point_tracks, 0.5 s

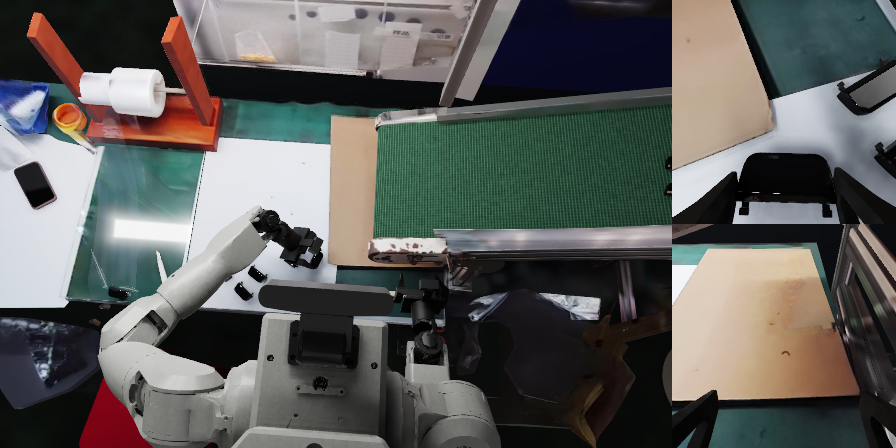R 221 145 1314, 2 -73 68, 100 6 4, 89. L -65 99 1436, 60 51 62, -39 86 -33, 58. Camera 1423, 2 -35 -94
0: (423.2, 316.8, 1.232)
1: (398.4, 277.1, 1.312)
2: (438.8, 279.4, 1.316)
10: (286.9, 237.5, 1.362)
11: (308.5, 269.5, 1.423)
12: (319.3, 246.0, 1.449)

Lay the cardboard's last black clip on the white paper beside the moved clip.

0: (423.9, 317.3, 1.232)
1: (399.1, 277.6, 1.313)
2: (439.4, 279.9, 1.316)
10: (285.8, 242.4, 1.372)
11: (308.1, 272.8, 1.435)
12: (317.7, 251.2, 1.458)
